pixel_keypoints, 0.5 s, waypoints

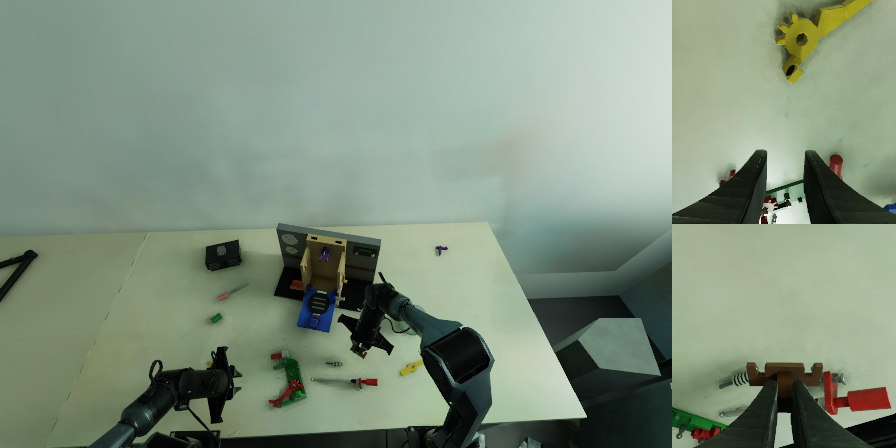R 66 356 843, -20 83 52, 83 43 -35, 8. L -265 417 779, 26 44 86, -9 -88 47, 25. Camera 936, 1 -66 -75

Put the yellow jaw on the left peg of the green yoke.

R534645500520682498526689502 L378724519409721507395749507
